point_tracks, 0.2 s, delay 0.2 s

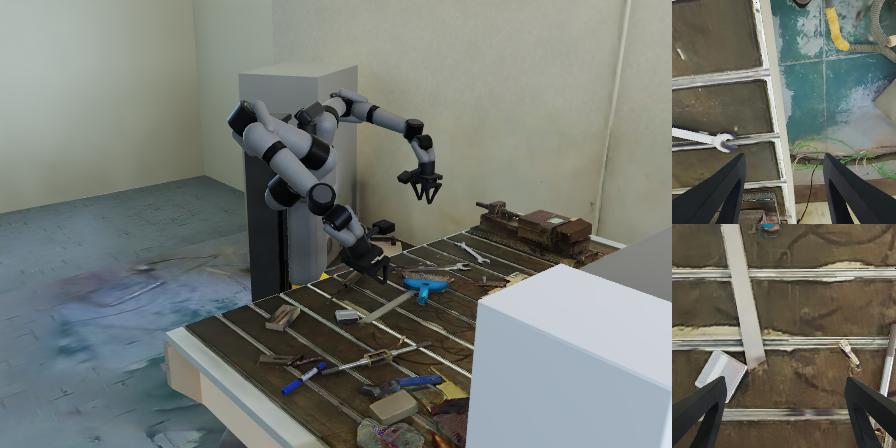R 93 128 1592, 38 71 59, 62 28 -73, 74. L 304 -86 2170, 0 94 34, -54 -29 79, 48. Base. Camera 822, 0 -94 -34
0: (355.5, 242.2, 1.521)
1: (360.8, 269.0, 1.626)
2: (385.9, 281.6, 1.557)
10: (426.6, 164.9, 2.129)
11: (418.4, 196.4, 2.197)
12: (431.4, 201.6, 2.143)
base: (0.000, 0.000, 0.000)

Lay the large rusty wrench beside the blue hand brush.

0: (355.8, 242.2, 1.521)
1: (360.8, 269.0, 1.627)
2: (386.0, 281.6, 1.557)
10: (427.8, 169.6, 2.107)
11: (420.2, 201.2, 2.176)
12: (432.6, 206.7, 2.120)
base: (0.000, 0.000, 0.001)
